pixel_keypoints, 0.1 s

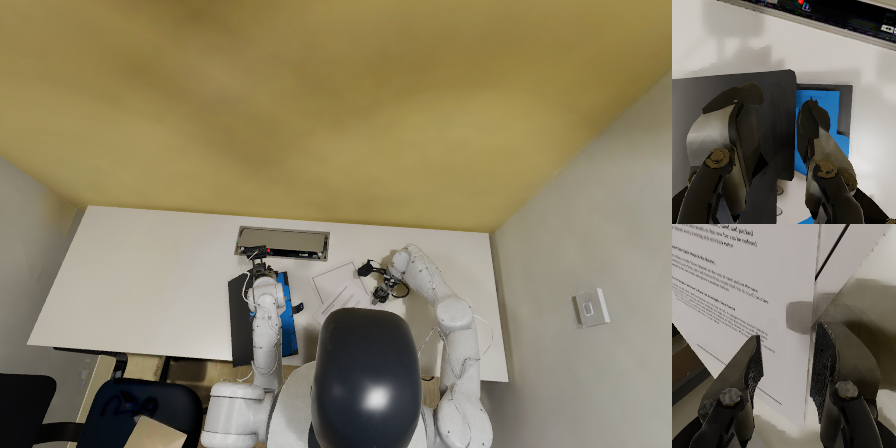R 158 305 1337, -41 74 53, 53 -27 80, 30. L -266 169 1247, -23 -22 95, 97 -15 21, 20. Camera 1362, 0 -43 -90

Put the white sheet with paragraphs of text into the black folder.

R555586506538619510541612502 L430587500433567499425569501
